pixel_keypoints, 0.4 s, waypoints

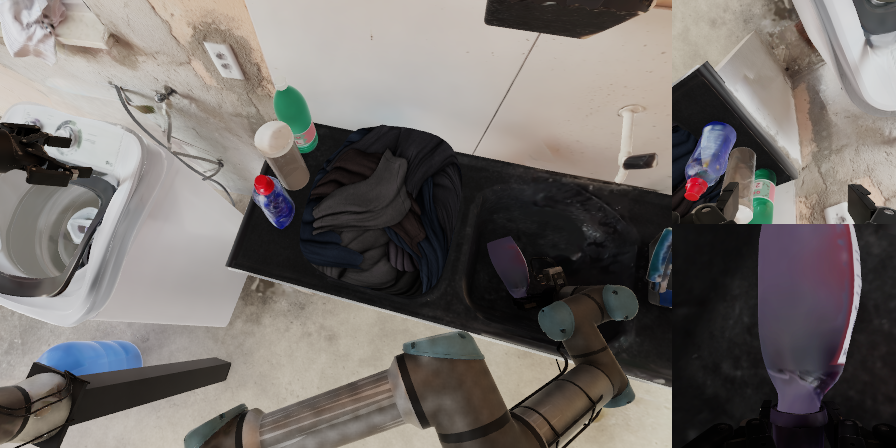R 567 230 1059, -17 19 97, 96 -21 21, 45. L -508 -132 696, 47 -7 88, -66 -69 30, 88. Camera 960, -13 -30 -94

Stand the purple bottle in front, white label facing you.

R719611470685612478693609469 L168392500236377499258426501
